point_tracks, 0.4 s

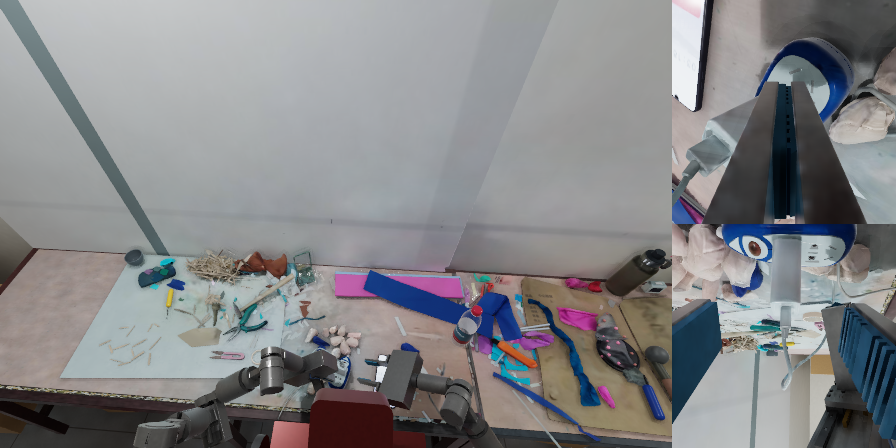R 92 452 1046, -75 13 65, -41 68 -61, 52. L -17 480 1069, 49 52 70, -85 45 27, 0. Camera 1205, 0 -67 -74
0: (400.1, 377.7, 0.968)
1: (370.2, 360.6, 1.069)
2: (361.7, 382.8, 1.024)
10: (309.6, 369.1, 0.984)
11: (327.8, 378.5, 1.071)
12: (333.2, 376.4, 1.066)

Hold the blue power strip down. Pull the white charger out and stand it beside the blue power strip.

0: (393.9, 377.9, 0.976)
1: (364.6, 361.2, 1.076)
2: (356.2, 382.7, 1.032)
10: (309.5, 368.5, 0.984)
11: (327.8, 377.9, 1.071)
12: (333.2, 375.9, 1.066)
